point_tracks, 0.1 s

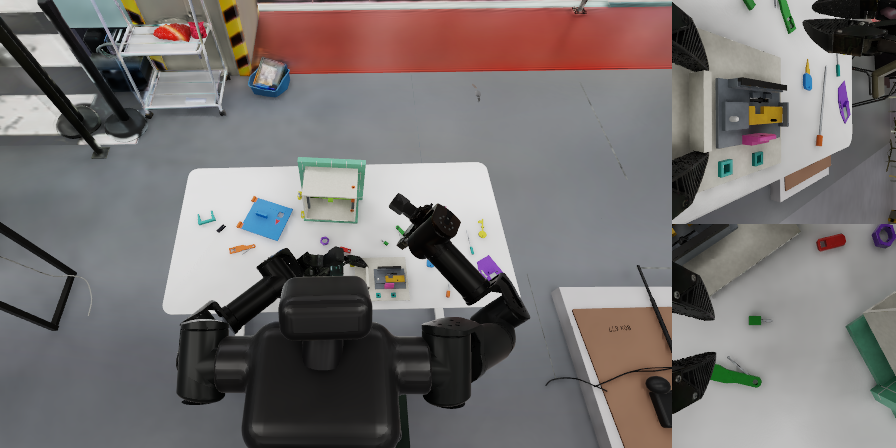R 229 52 1328, -21 25 94, 58 -74 33, 31. L 112 184 1319, 87 23 44, 1 87 -49, 70. Camera 1256, -1 -49 -87
0: (417.3, 231.0, 1.215)
1: (399.1, 245.0, 1.320)
2: (406.9, 233.7, 1.337)
10: (338.2, 271.8, 1.267)
11: (369.6, 290.8, 1.297)
12: (368.2, 265.8, 1.341)

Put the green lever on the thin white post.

0: (419.5, 228.3, 1.225)
1: (399.6, 240.6, 1.330)
2: (408.5, 230.1, 1.347)
10: (338.2, 271.9, 1.267)
11: (369.2, 284.9, 1.308)
12: (368.4, 271.4, 1.331)
